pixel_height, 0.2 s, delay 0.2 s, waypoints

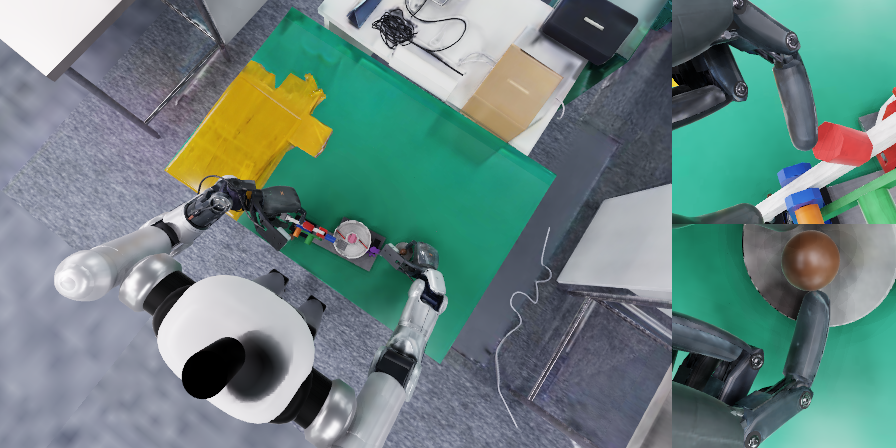R 244 1095 45, -27 96 5, 51 9 86, 29, tips 75 130 62, 55 131 143, 33 96 74, 11 104 76, -12 113 68. L -119 905 120, 23 86 -46, -96 14 -22, 32, tips 48 -126 90, 4 -136 149, -10 -96 73, -31 -98 75, -50 -97 68. Camera 1117, 1 99 13, 100 -1 0

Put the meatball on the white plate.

R404252022500500500488t496501497i499496498 L293223212501498500499i500500500m500500500
